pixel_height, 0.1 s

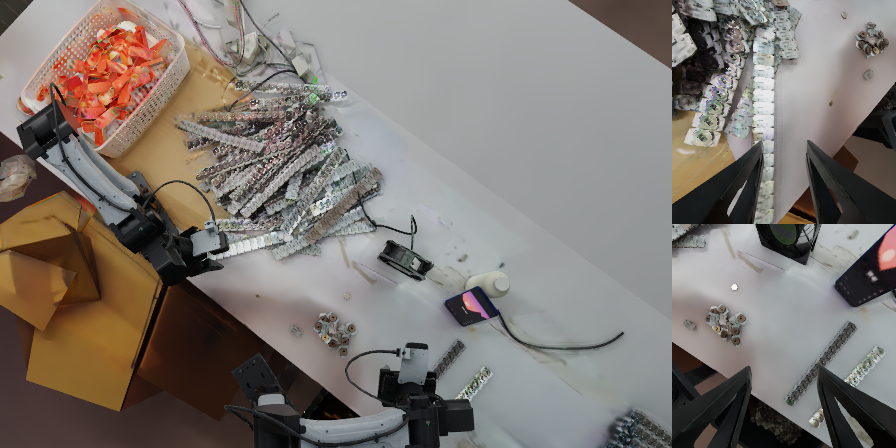R 142 1171 -129, -2 92 39, 100 4 -6, 68. L -286 1262 124, 57 82 -7, 24 -25 -94, 46. Camera 1323, 0 99 16, 100 0 0

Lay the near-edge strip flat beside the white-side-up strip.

R403371153500500500501 L217256056501498500499
